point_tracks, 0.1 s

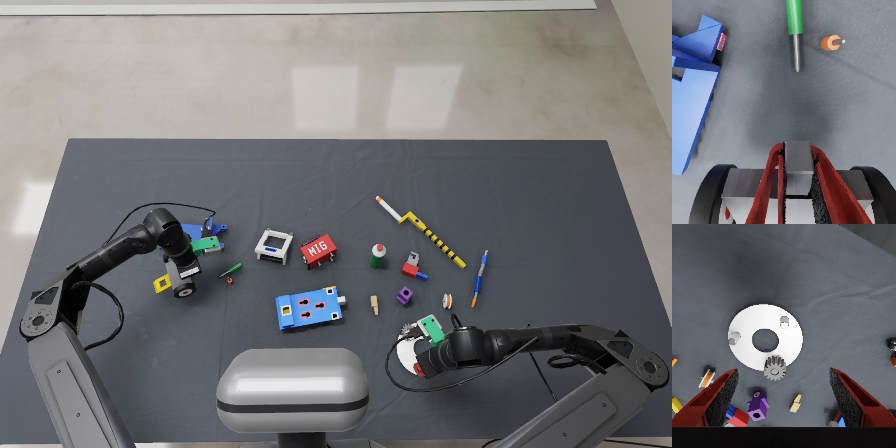R 219 305 1007, -6 35 94, -91 37 -20, 83. L -369 114 1172, 1 46 89, 41 81 -42, 14. Camera 1208, 2 -45 -89
0: (451.1, 358.1, 0.895)
1: (454.9, 352.1, 1.018)
2: (414.8, 372.1, 0.997)
10: (178.0, 249.0, 1.066)
11: (194.7, 273.8, 1.165)
12: (191.1, 262.5, 1.179)

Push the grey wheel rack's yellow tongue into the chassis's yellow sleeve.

0: (451.3, 359.0, 0.903)
1: (453.4, 349.8, 1.027)
2: (414.4, 370.2, 1.007)
10: (181.8, 246.0, 1.059)
11: (199.1, 268.2, 1.162)
12: (196.5, 261.8, 1.171)
